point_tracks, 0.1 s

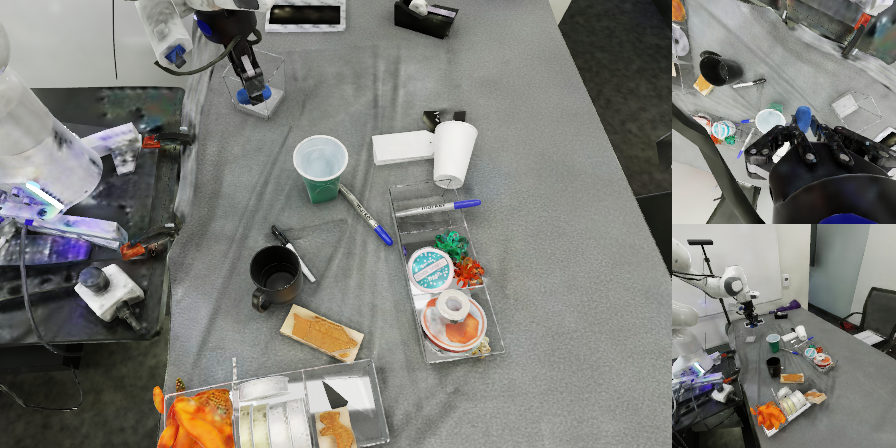R -133 -213 686, 9 48 88, -42 -78 47, 27. Camera 752, 1 -46 -89
0: (229.9, 24.2, 0.581)
1: (257.8, 100.1, 0.675)
2: (248.0, 81.2, 0.697)

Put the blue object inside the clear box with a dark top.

0: (237.4, 14.2, 0.608)
1: (259.0, 84.3, 0.708)
2: (255.4, 76.7, 0.717)
